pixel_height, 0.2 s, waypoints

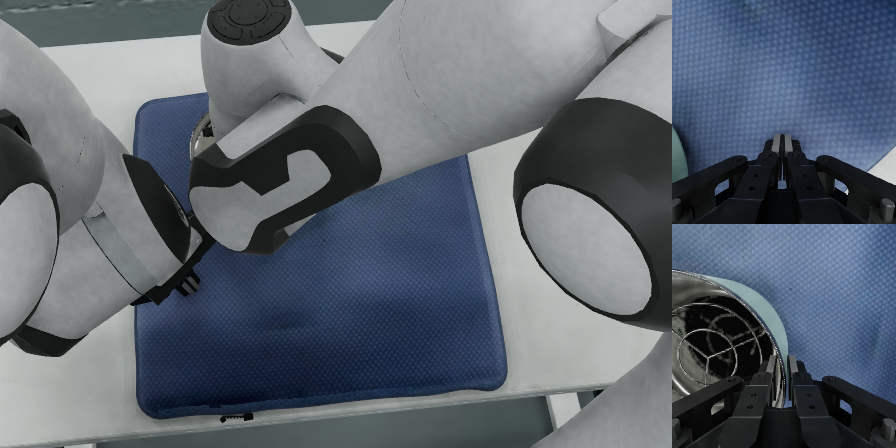R -79 868 501, -3 100 3, 17 3 -99, 8. L -176 940 445, 22 98 3, -64 17 -75, 1. Camera 984, 0 87 49, 100 0 0

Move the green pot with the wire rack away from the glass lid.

R263203126500500500492 L186284039499500501499
